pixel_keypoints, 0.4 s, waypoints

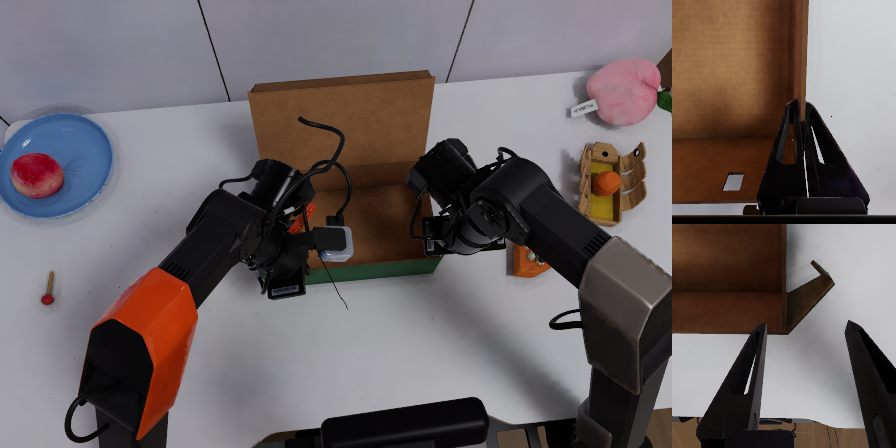R 167 28 797, -2 20 98, 100 -9 4, 48. L -47 72 821, 31 32 90, 10 93 -36, 3. Camera 870, 0 -34 -94

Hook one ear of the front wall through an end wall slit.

R630516550587542542634536542 L437538500469580501468563499
